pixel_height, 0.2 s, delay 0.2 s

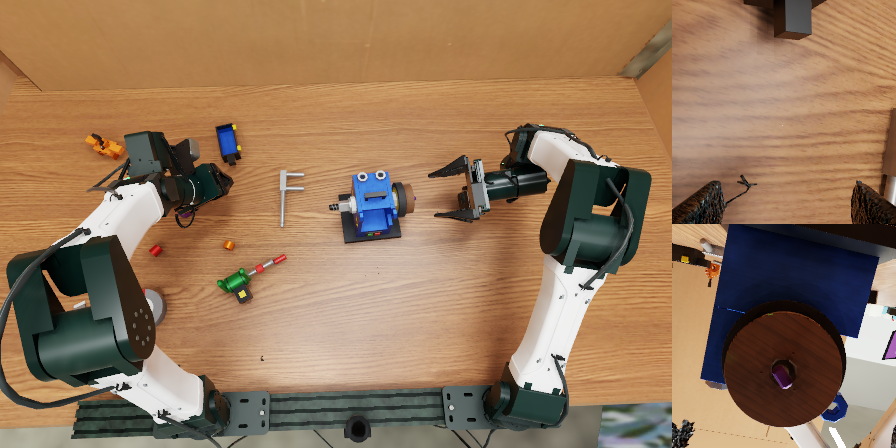R 205 683 330, -96 27 -5, 11 22 -97, 72. L -240 716 366, 31 81 50, 86 -46 22, 46. Camera 785, 1 93 37, 100 -1 0

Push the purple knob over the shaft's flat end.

R437195103500500500501 L194194062492529537501
